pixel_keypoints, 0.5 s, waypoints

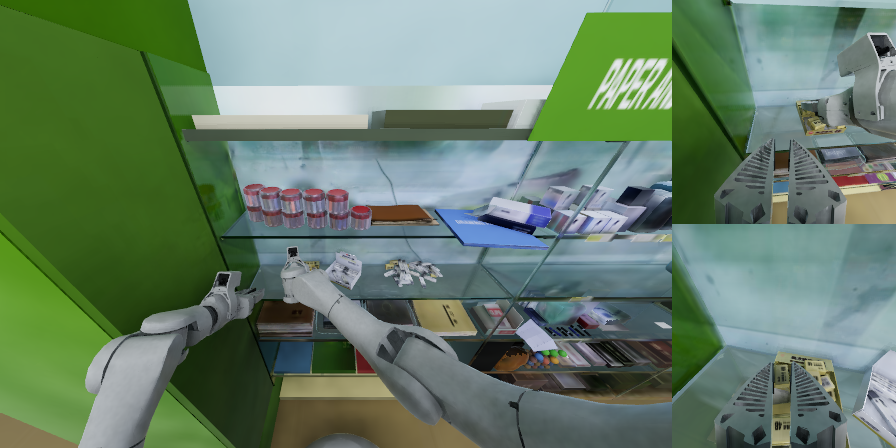R -178 188 840, -20 8 98, 97 -13 21, 30. L -279 239 669, 8 11 99, 100 5 -8, 25. Base. Camera 638, 0 -87 -50

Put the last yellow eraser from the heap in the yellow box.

R459569470453563472467559476 L402615500429601499415599501 B500500500
